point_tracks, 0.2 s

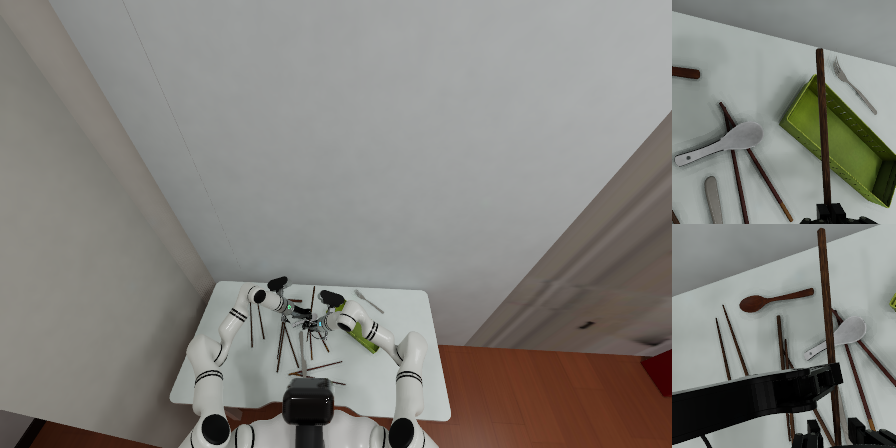R -111 427 1115, -47 42 78, 87 38 32, 29. L -114 394 1151, 51 49 71, 86 -31 -40, 5. Camera 1306, 0 -70 -72
0: (321.4, 324.4, 1.021)
1: (303.5, 326.7, 1.107)
2: (314.2, 329.7, 1.122)
10: (291.6, 309.5, 1.066)
11: (311.6, 316.5, 1.146)
12: (306.8, 317.5, 1.156)

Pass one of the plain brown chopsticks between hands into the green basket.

0: (320.2, 324.9, 1.029)
1: (303.0, 327.2, 1.115)
2: (312.6, 329.9, 1.129)
10: (291.6, 309.5, 1.066)
11: (311.1, 316.6, 1.147)
12: (307.2, 317.4, 1.155)
